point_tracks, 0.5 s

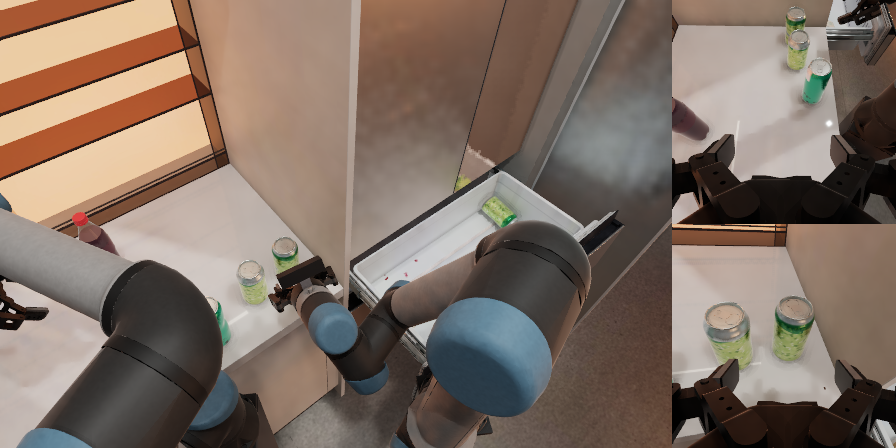R -87 124 1021, -30 -18 94, 89 -41 20, 85. L -532 126 803, 49 20 85, 62 61 -50, 85. Camera 1312, 0 -63 -78
0: (310.3, 297.2, 0.908)
1: (275.9, 289.6, 1.010)
2: (318.2, 269.3, 1.031)
10: (-46.9, 289.9, 0.701)
11: (43.6, 316.2, 0.777)
12: (26.6, 275.3, 0.829)

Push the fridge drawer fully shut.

0: (348.1, 276.1, 0.907)
1: (322.3, 288.9, 1.018)
2: (362.9, 270.4, 1.032)
10: (-47.1, 289.8, 0.701)
11: (43.5, 316.1, 0.777)
12: (26.4, 275.2, 0.829)
